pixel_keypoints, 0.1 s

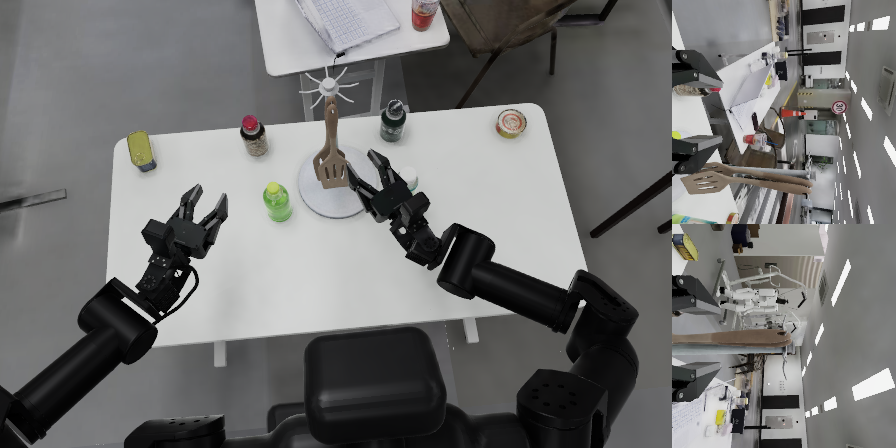R 51 -123 1053, -57 -81 16, 82 -54 19, 47. L -247 -55 1034, 35 -83 43, 94 32 -14, 48. Camera 1269, -1 -35 -94

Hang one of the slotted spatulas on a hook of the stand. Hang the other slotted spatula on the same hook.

R564492499514434498543406499 L347536500392468500359450500
